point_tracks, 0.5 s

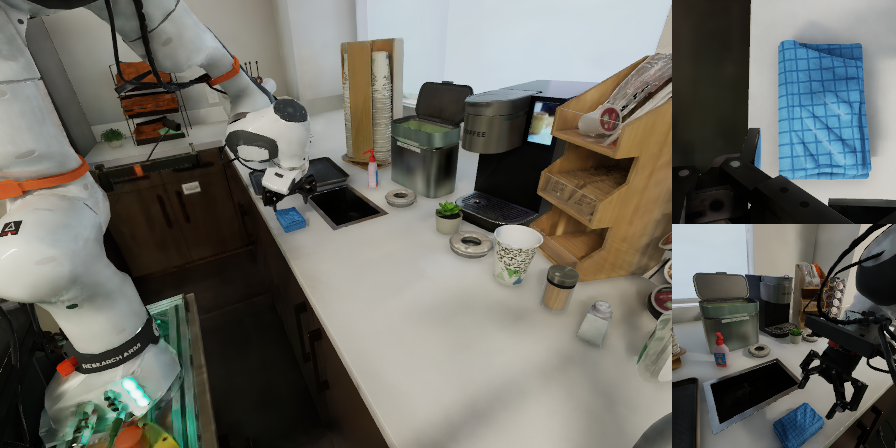R -134 -53 948, -13 51 85, 92 -26 30, 88. Camera 484, -9 -87 -49
0: (290.3, 179.7, 0.847)
1: (271.5, 210.5, 0.932)
2: (307.3, 201.2, 0.965)

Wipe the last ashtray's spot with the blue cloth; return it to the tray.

0: (291.1, 180.1, 0.850)
1: (271.9, 210.6, 0.935)
2: (307.5, 201.4, 0.969)
